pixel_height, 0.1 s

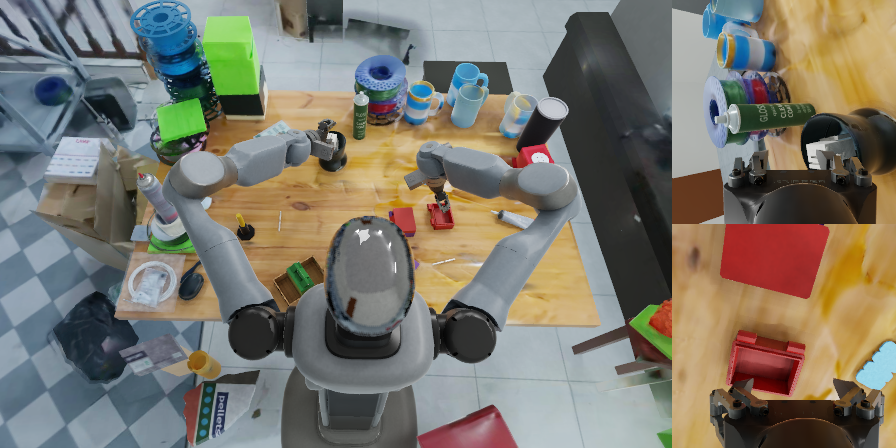R 350 1165 730, 28 95 12, -31 -3 95, 91. L -20 1042 944, 36 57 73, -25 82 -52, 57. Camera 1229, -1 88 48, 100 1 0

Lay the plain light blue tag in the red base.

R435194065504469495499 L333131187500500500501
